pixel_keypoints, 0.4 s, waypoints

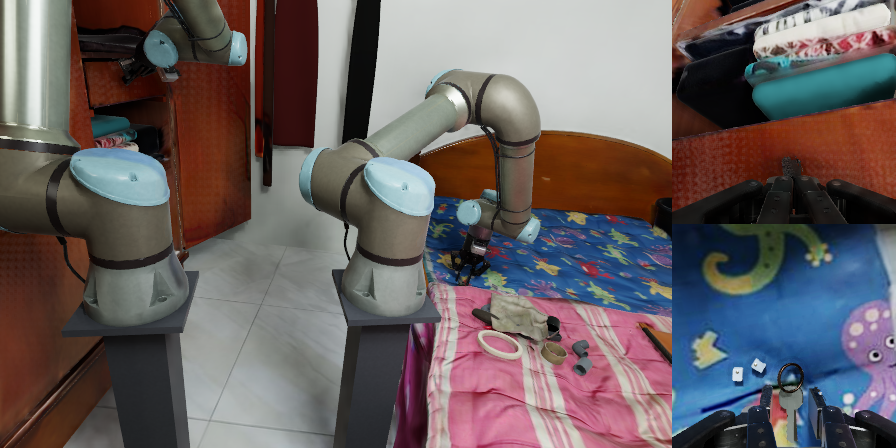R 443 193 1349, -21 91 37, -95 -28 16, 32. L -601 -416 1107, -79 33 51, -41 33 -85, 0. Camera 591, 8 -91 -40

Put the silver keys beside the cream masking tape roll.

R637538499632585500620580499 L315250500290284503294284496
